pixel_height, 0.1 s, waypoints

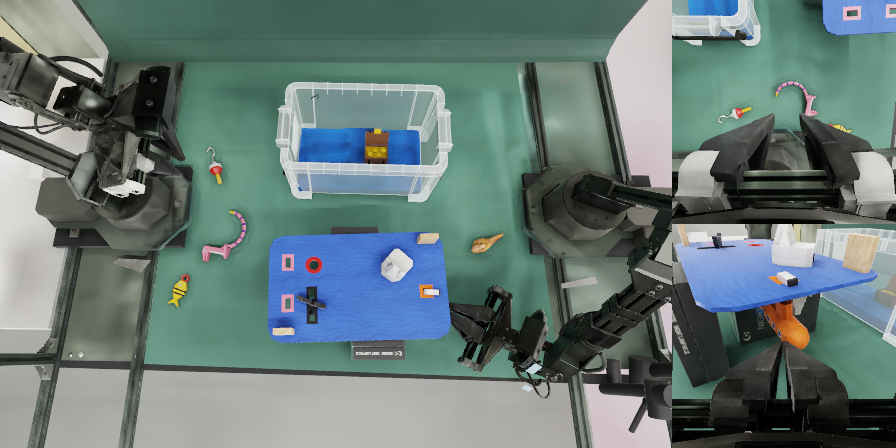R 184 783 86, -88 6 47, 47 -1 88, 0. L -245 561 273, 42 91 -1, -1 -1 -100, 23. Camera 873, -1 95 30, 100 1 0

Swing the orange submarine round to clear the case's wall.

R441299094497502501500 L178163312500500499499
